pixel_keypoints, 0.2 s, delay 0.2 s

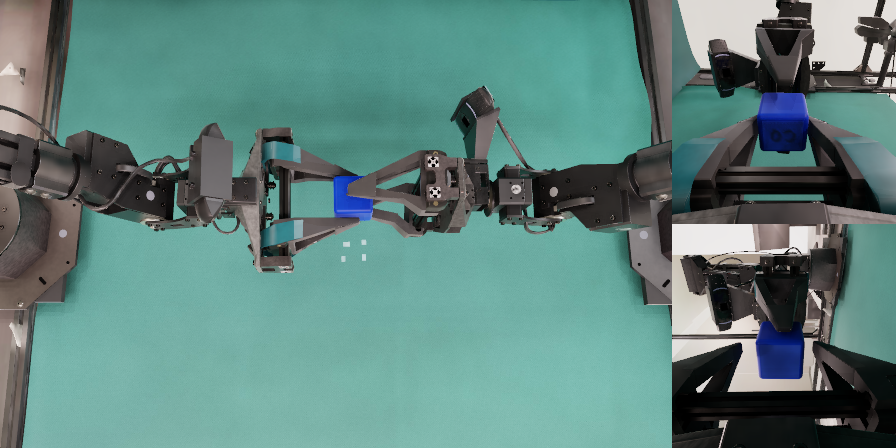R 24 -26 630, -100 0 -1, -1 23 97, 62. L 14 -27 633, 100 -1 0, 1 97 -23, 40. Camera 792, -1 -22 -97

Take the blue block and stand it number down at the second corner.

R631465504522449506519481505 L402465500513476508512449493
